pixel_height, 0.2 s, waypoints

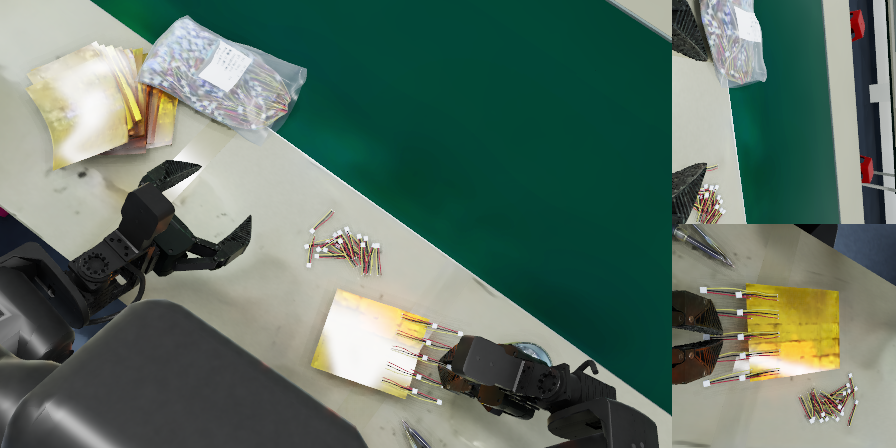R 157 1112 30, -47 87 17, 36 2 93, 5. L -140 1026 268, 58 54 61, 71 3 -70, 95. Camera 1164, 0 98 21, 100 0 0

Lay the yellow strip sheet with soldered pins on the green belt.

R461320062502524500495
